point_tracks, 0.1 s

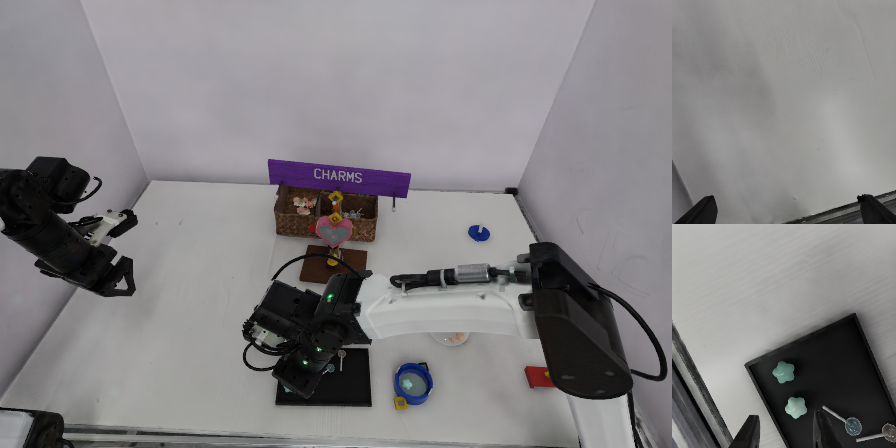R -70 252 641, -31 60 73, 44 -59 68, 30. L -390 98 647, 7 56 83, 94 25 -25, 84. Camera 691, 2 -74 -67
0: (313.8, 347.5, 0.553)
1: (286.9, 386.7, 0.624)
2: (302.0, 361.3, 0.658)
10: (59.5, 245.4, 0.548)
11: (131.2, 290.5, 0.635)
12: (83.1, 273.1, 0.660)

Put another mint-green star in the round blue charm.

0: (312.1, 353.1, 0.566)
1: (285.6, 390.9, 0.637)
2: (300.6, 365.7, 0.670)
10: (59.5, 245.2, 0.548)
11: (131.3, 290.4, 0.634)
12: (83.0, 273.0, 0.660)
